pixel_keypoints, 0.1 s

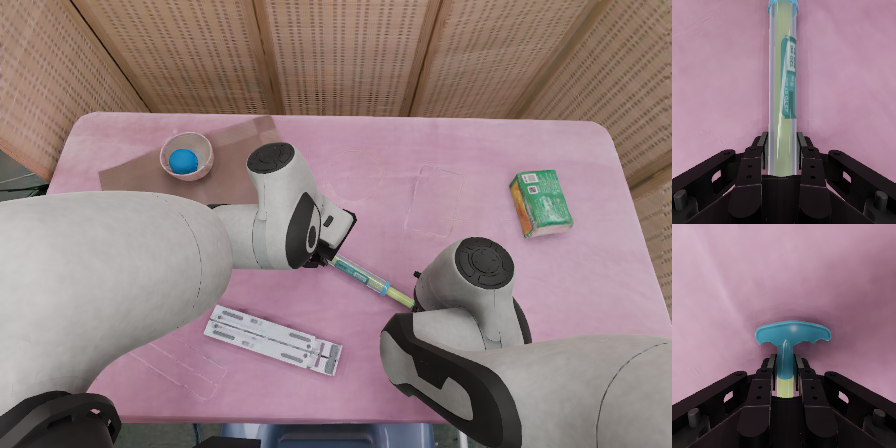R 172 170 721, -1 38 92, -51 79 -33, 17. L -21 64 766, 21 48 85, -51 79 -32, 27. Camera 762, 1 -37 -93

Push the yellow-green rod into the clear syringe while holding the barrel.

R584594508573606503568619511 L478506499490551504494540493
